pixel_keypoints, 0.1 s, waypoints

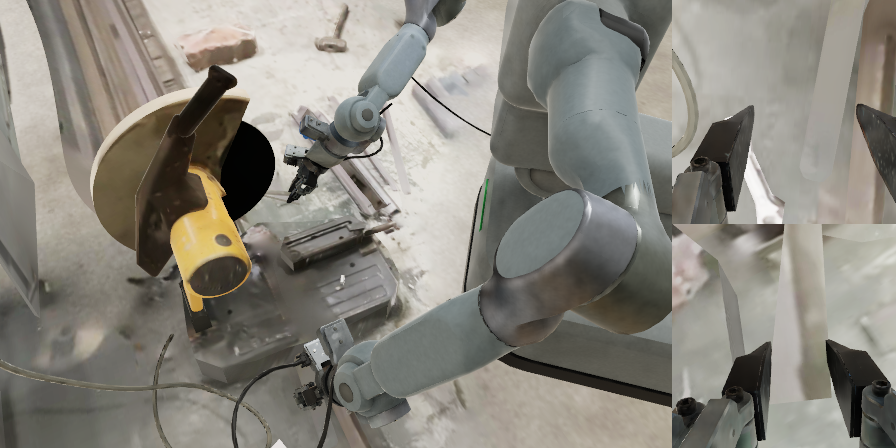R -113 -71 1343, -53 52 67, 3 -77 63, 30. L -42 301 976, -31 34 89, 85 -31 42, 55. Camera 1096, 0 -65 -76

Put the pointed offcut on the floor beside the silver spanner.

R496422468470479465467469449 L507677519505674519464688522
